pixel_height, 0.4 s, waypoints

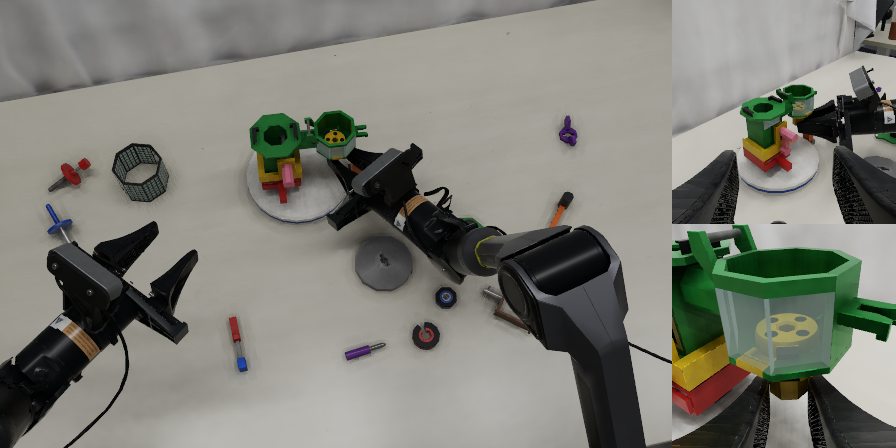R 9 918 525, -67 18 72, 73 -1 68, 20. L -188 774 327, 58 18 80, 81 -1 -58, 52. Camera 986, 0 91 42, 100 0 0

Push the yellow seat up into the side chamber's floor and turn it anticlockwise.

R342158066500469501480 L168248212500500500500
